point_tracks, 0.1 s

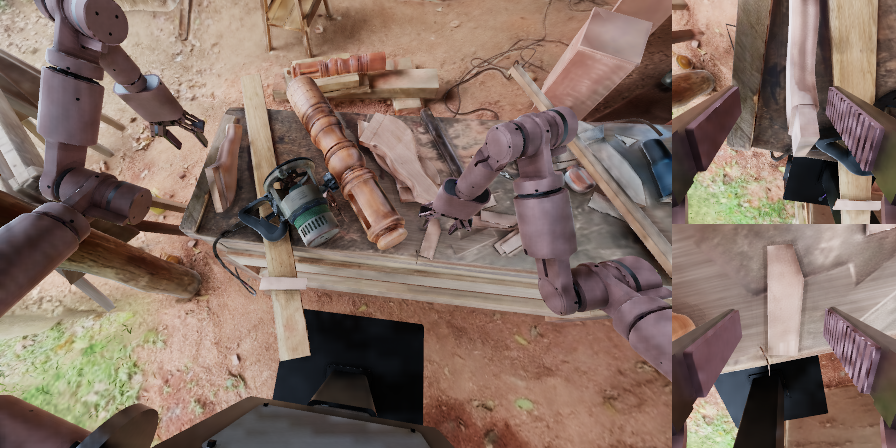R 261 6 698, 6 37 93, 94 30 -18, 57. L -366 -204 696, 6 32 94, 100 -7 -4, 61. Camera 740, -7 -39 -92
0: (454.4, 206.0, 0.587)
1: (423.5, 221.9, 0.705)
2: (453.8, 230.9, 0.691)
10: (160.3, 109.9, 0.582)
11: (207.3, 142.4, 0.694)
12: (176.3, 145.2, 0.697)

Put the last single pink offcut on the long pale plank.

0: (455.8, 204.1, 0.599)
1: (425.2, 219.9, 0.717)
2: (455.0, 229.9, 0.702)
10: (160.3, 109.9, 0.582)
11: (207.6, 142.3, 0.694)
12: (176.1, 145.1, 0.697)
